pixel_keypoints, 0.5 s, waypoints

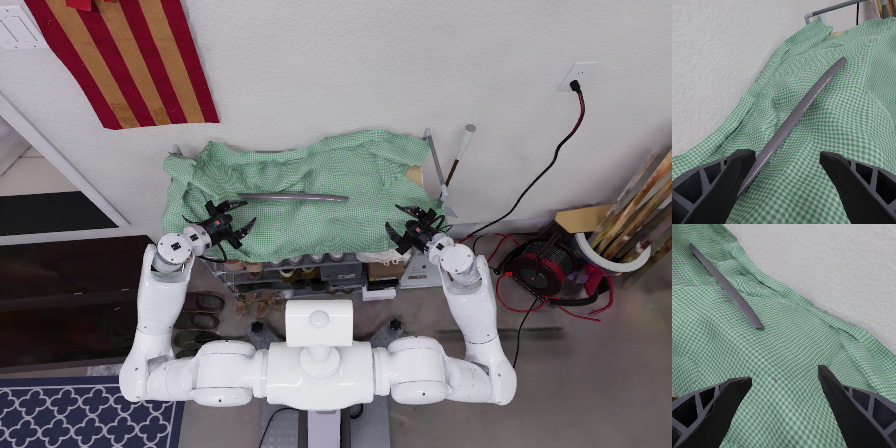R 163 -23 1118, -54 -47 69, 63 -77 -3, 56. L -251 -32 1122, 61 -42 67, 56 83 1, 57. Camera 880, 1 -46 -89

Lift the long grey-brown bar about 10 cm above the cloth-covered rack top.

R569432442537458457540423467 L383435510416462520416428528
